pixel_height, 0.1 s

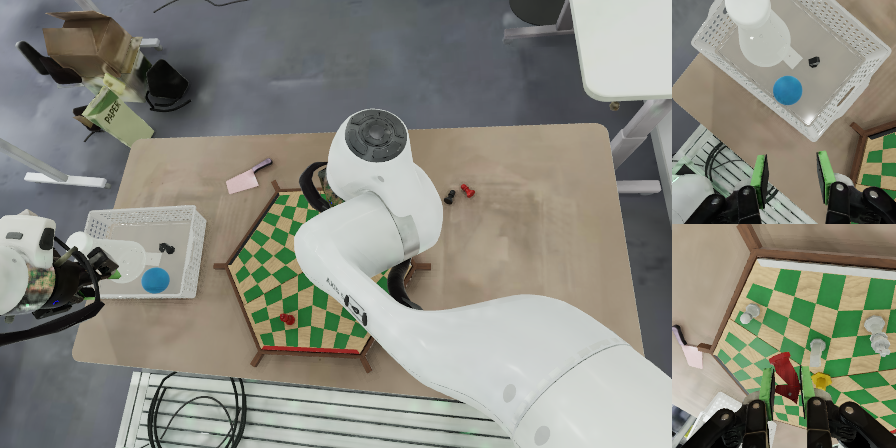R -127 700 290, -28 95 15, 52 28 -81, 22. L -542 610 148, -17 97 20, 76 0 65, 43. Camera 853, -18 92 35, 98 19 0

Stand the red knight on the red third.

R332235153473516517478 L102284243500500500501
